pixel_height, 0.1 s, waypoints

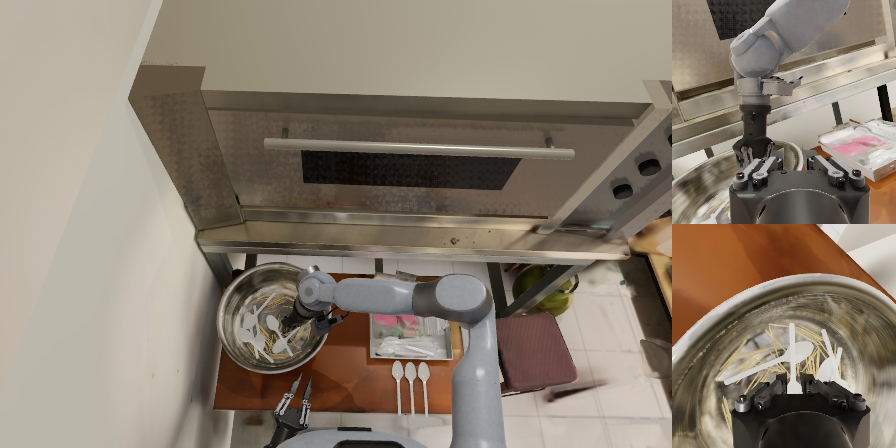R -117 1249 342, -34 93 -10, -80 -35 -49, 17. L -51 1125 189, 33 11 94, 91 24 -34, 24. Camera 1316, 2 87 50, 100 -2 0

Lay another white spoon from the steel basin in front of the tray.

R285331062500500500501 L305378190500500500501
